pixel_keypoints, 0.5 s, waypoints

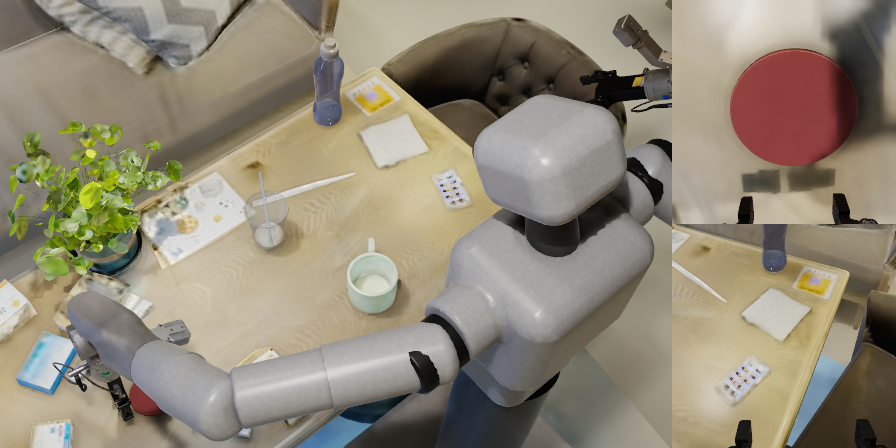R 472 -251 1631, -73 0 69, 46 -74 49, 70. L -401 327 1567, -6 59 81, 55 69 -46, 56. Camera 1521, 0 -56 -83

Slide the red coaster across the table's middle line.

L276724504296794502277741504
